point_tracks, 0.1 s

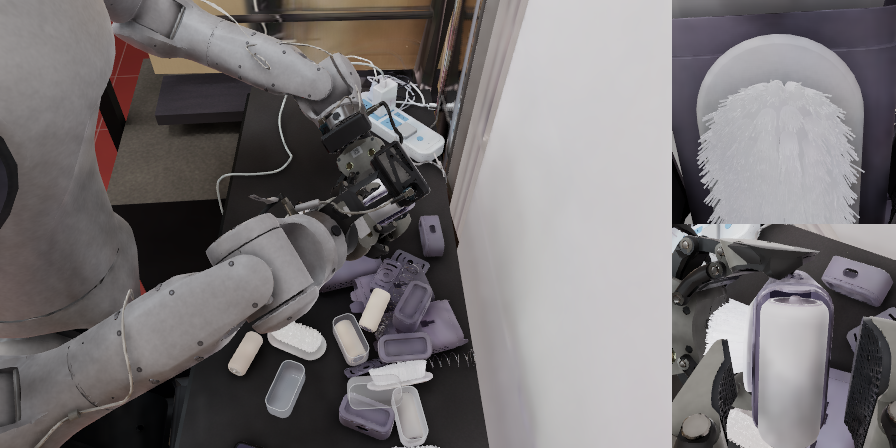R 66 -24 710, 56 -31 77, 55 84 -7, 50. L 76 -18 774, 38 84 -39, -84 49 24, 85. Camera 753, 0 -65 -76
0: (334.7, 234.8, 0.618)
1: (371.1, 184.2, 0.712)
2: (399.8, 227.6, 0.707)
10: (355.6, 147.7, 0.821)
11: (357.8, 229.4, 0.787)
12: (419.4, 193.8, 0.762)

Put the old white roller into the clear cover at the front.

0: (335.5, 235.9, 0.618)
1: (379.8, 197.2, 0.710)
2: (391.5, 214.7, 0.709)
10: (355.4, 147.8, 0.821)
11: (369.1, 222.9, 0.782)
12: (407.2, 200.8, 0.766)
